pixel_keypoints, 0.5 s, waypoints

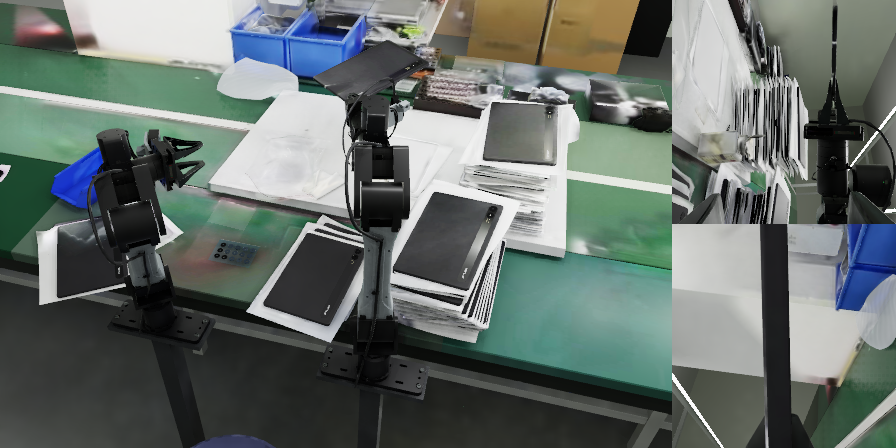R 41 -290 1434, -24 -69 69, 10 69 72, 5. L -309 -154 1382, 84 -33 44, 7 -73 -68, 50. Camera 1007, 0 -76 -64

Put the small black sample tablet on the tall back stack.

R568308492591251474592261472 L268433514316395540316432527
